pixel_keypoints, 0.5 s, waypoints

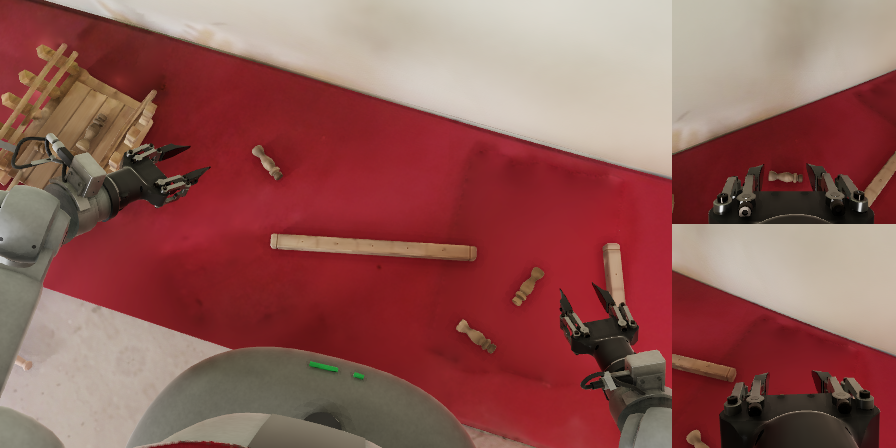R 369 102 1049, -6 -55 83, 98 -20 -7, 48. L -221 -101 1080, 56 -35 75, 69 69 -19, 47. Camera 1250, 0 -27 -96

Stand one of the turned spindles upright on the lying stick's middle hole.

R741658544706633558723584548 L352384555395437567398385563
